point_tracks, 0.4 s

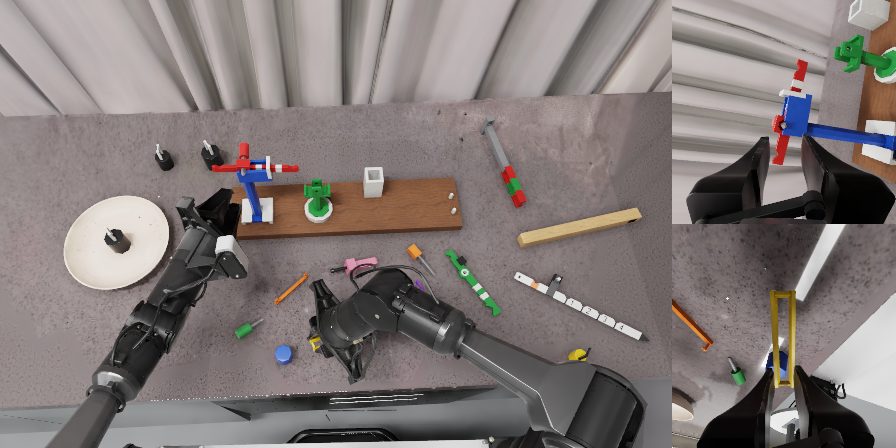R -25 191 773, -40 45 80, 40 87 -29, 16. L -173 -34 753, 31 -78 54, 17 61 77, 27. Camera 852, 0 -45 -89
0: (351.5, 320.2, 0.678)
1: (316.0, 331.4, 0.779)
2: (324.7, 352.4, 0.768)
10: (190.0, 265.1, 0.688)
11: (231.6, 211.8, 0.772)
12: (221.1, 192.7, 0.735)

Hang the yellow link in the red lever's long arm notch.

0: (353.7, 298.6, 0.649)
1: (297.9, 312.2, 0.730)
2: (299.6, 325.3, 0.723)
10: (192.4, 273.4, 0.650)
11: (243.2, 223.5, 0.737)
12: (225.6, 201.3, 0.711)
